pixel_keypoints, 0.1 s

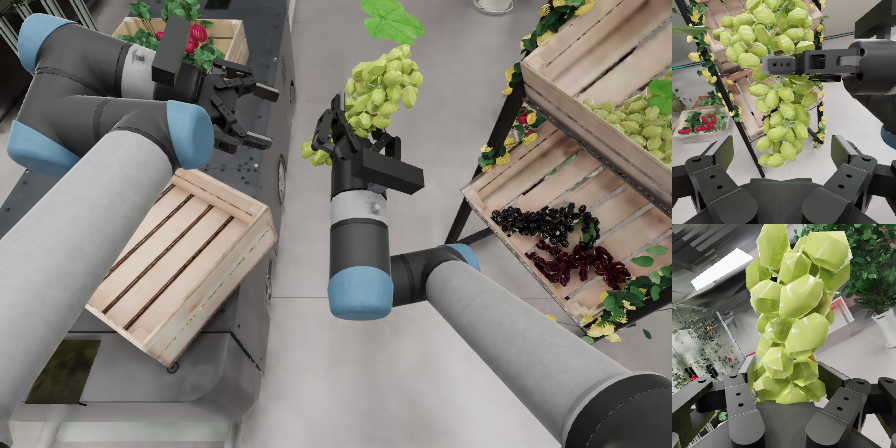R 31 -170 546, 1 -91 41, 86 21 46, 51. L -100 -161 556, 91 21 36, -5 91 -42, 85. Camera 800, 0 -57 -82

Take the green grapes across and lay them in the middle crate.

R522434499512326515530337483 L351301496429381500437303496
